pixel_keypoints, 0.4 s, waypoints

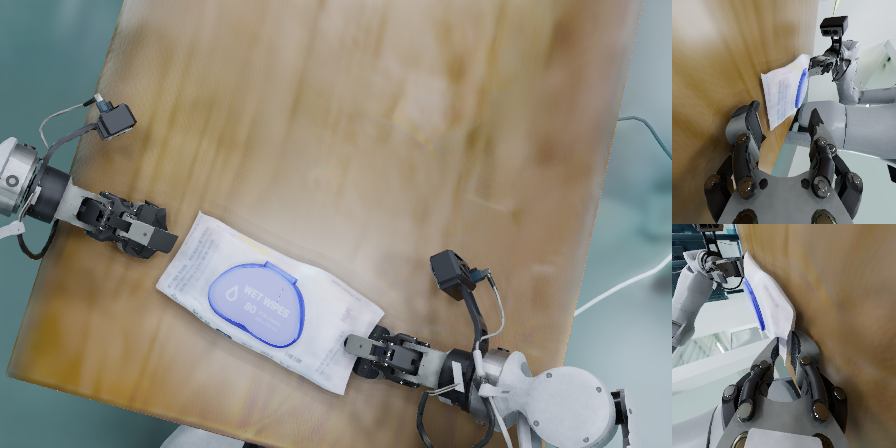R 21 134 908, -86 -20 47, 42 26 87, 15. L -191 16 901, 87 37 33, 34 4 -94, 61. Camera 936, 0 -15 -99

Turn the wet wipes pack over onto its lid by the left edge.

R624730505518676497523679483 L248480504358544506347538501
